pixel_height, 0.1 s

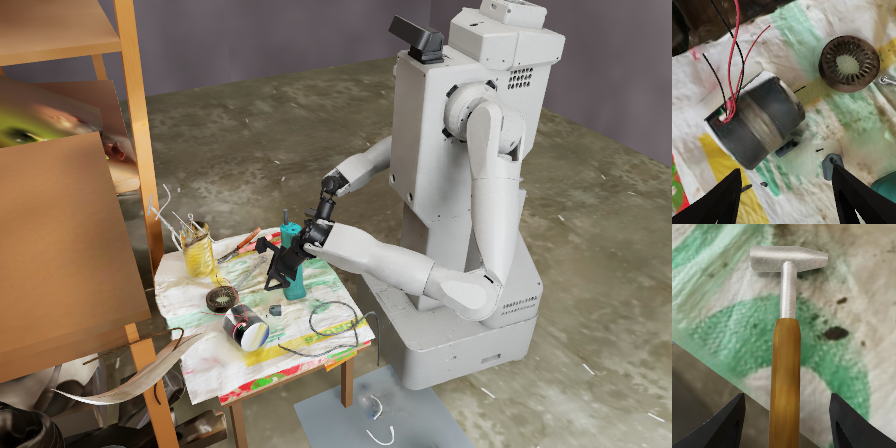R -78 1150 1575, -32 77 -56, -86 1 51, 52. L -189 999 1177, -64 77 4, 6 0 100, 58. Camera 1197, 0 56 83, 100 0 0

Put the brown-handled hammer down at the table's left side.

R315241046500500500498 L269280201500500501499
